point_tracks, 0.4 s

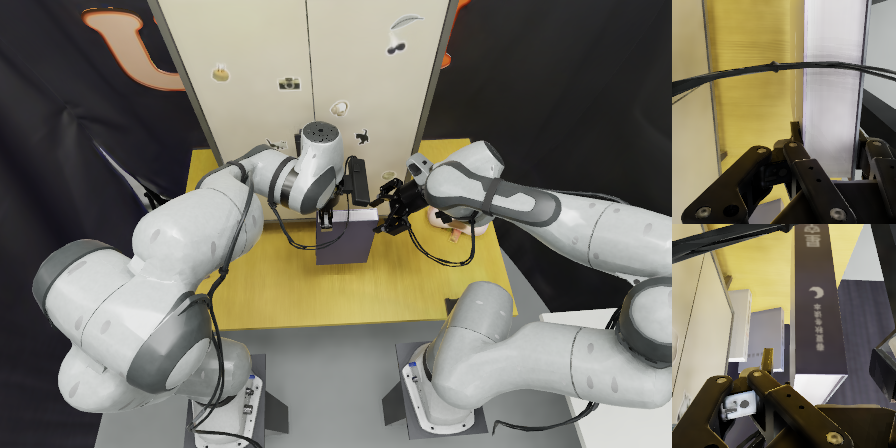R 100 -16 1040, -69 40 61, 7 87 -49, 75. L -26 -8 1039, 1 49 87, 7 87 -49, 37. Camera 1313, -1 -49 -87
0: (410.2, 198.1, 0.967)
1: (371.8, 202.8, 1.063)
2: (376.0, 233.7, 1.016)
10: (324.6, 195.9, 0.935)
11: (326.8, 230.5, 1.025)
12: (325.6, 211.8, 1.053)

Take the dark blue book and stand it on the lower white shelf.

0: (406.5, 200.0, 0.973)
1: (369.3, 210.6, 1.059)
2: (371.7, 228.7, 1.032)
10: (324.5, 195.9, 0.935)
11: (326.4, 224.3, 1.034)
12: (325.9, 217.8, 1.044)
